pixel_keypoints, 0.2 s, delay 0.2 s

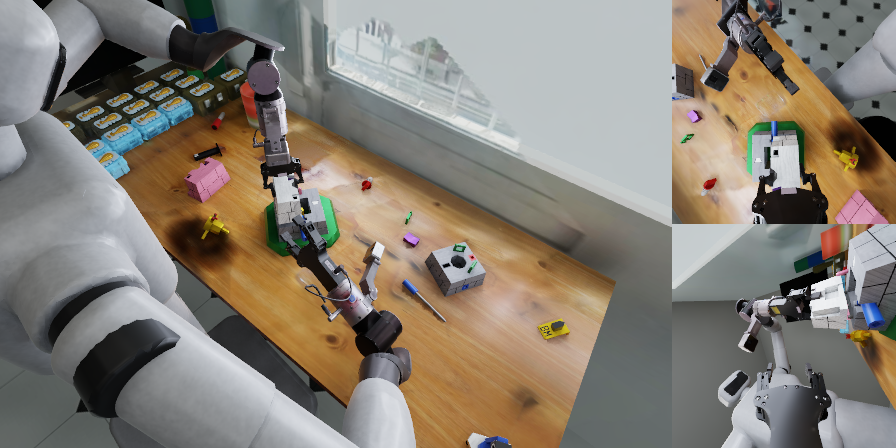R -82 15 695, -63 -77 11, -45 48 75, 62. L -120 -84 826, 6 79 61, -97 18 -13, 47. Camera 735, 0 -62 -78

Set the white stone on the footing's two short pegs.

R497583500467495497451526503 L440380506445452510454450503
